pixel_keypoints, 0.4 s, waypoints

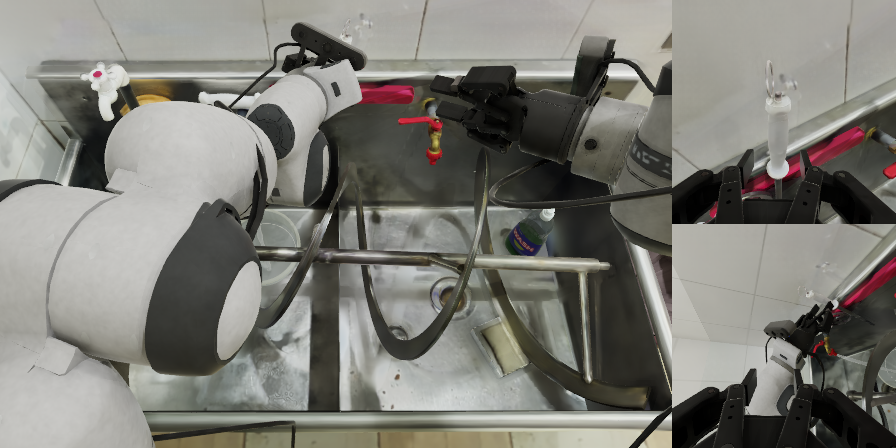R 140 -165 617, -80 -37 48, 31 44 84, 45. L -8 -290 886, 22 -51 83, 89 45 4, 55. Camera 1250, 0 -47 -88

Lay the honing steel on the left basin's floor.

R698348500604288503610335497 L482287526516278524479249523
